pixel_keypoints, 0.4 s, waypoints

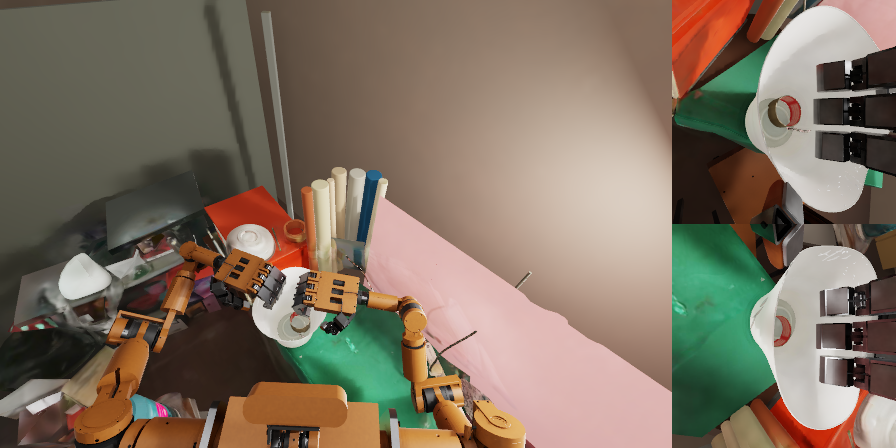R -60 315 1009, -3 68 73, 52 63 -57, 49, tips -132 -50 134, -149 -107 131, -125 -135 129, -102 -160 116. L -278 274 1052, -5 65 75, 93 -26 28, 47, tips -134 60 129, -141 113 128, -117 140 127, -92 164 116. Camera 1210, 3 -66 -75

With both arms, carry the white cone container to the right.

R481614499476629499486654499t500500500i500500500m499499500 L415592507428613506412621508t500500500i499501500m500500500r499501500
